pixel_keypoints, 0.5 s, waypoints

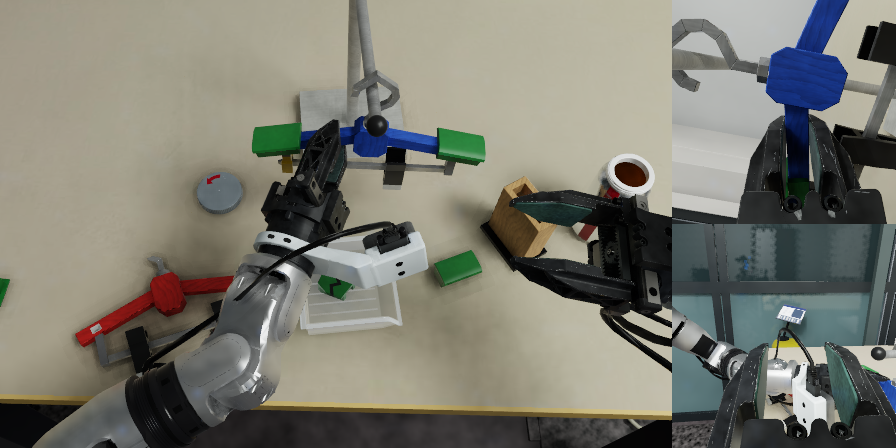R 123 6 433, -96 -20 -20, 9 -89 44, 37. L -1 -77 602, 32 -87 37, 23 45 86, 14. Camera 670, 0 -46 -89

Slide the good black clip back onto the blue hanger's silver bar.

R849567500693582497690452502 L451516522497350511492331531
